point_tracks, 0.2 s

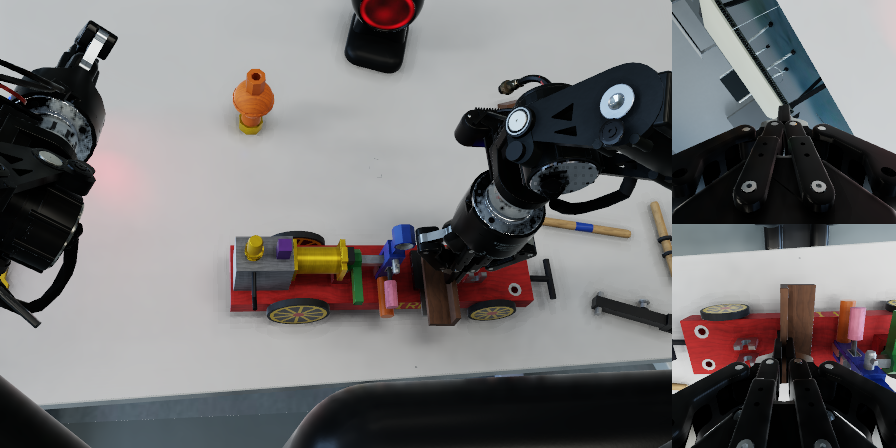R 131 52 865, -18 45 87, -98 -3 -19, 6. L -241 -170 751, -6 -61 79, -62 64 45, 0. Camera 883, 16 -42 -89
0: (492.3, 222.4, 0.760)
1: (464.8, 271.4, 0.867)
2: (442.6, 270.9, 0.862)
10: (59.4, 108.8, 0.656)
11: (81.6, 55.2, 0.755)
12: (91.4, 39.7, 0.746)

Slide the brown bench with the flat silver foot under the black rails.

0: (492.3, 222.4, 0.760)
1: (470.3, 271.6, 0.868)
2: (437.1, 270.8, 0.861)
10: (59.1, 108.6, 0.656)
11: (81.4, 55.3, 0.755)
12: (91.3, 39.8, 0.746)
